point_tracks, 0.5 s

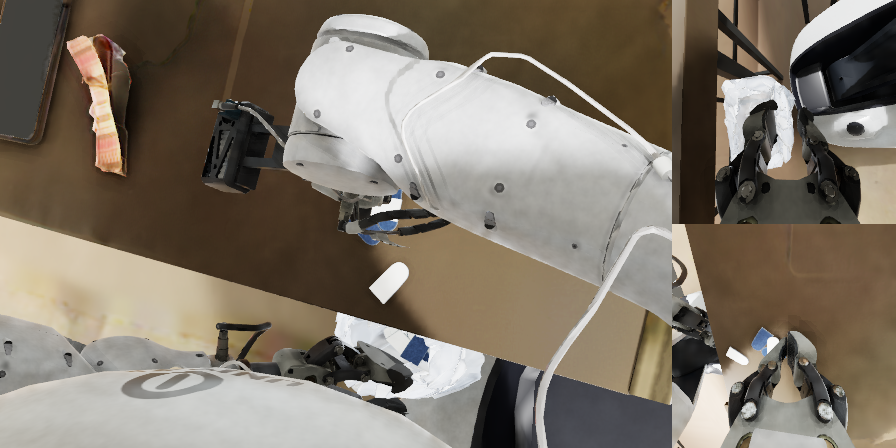R 28 -37 916, 4 15 99, 22 -96 14, 0. L 54 150 972, 95 0 31, -8 96 27, 24. Camera 849, -40 -12 -91
0: (366.9, 149.9, 0.798)
1: (366.2, 192.0, 0.915)
2: (371.3, 169.6, 0.918)
10: (267.0, 395.3, 0.935)
11: (392.6, 410.5, 0.978)
12: (397.5, 365.8, 0.966)

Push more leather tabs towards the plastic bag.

0: (361.8, 210.3, 0.796)
1: (366.0, 253.9, 0.911)
2: (367.3, 231.0, 0.915)
10: (265.1, 394.8, 0.935)
11: (392.0, 397.5, 0.975)
12: (394.1, 377.4, 0.970)
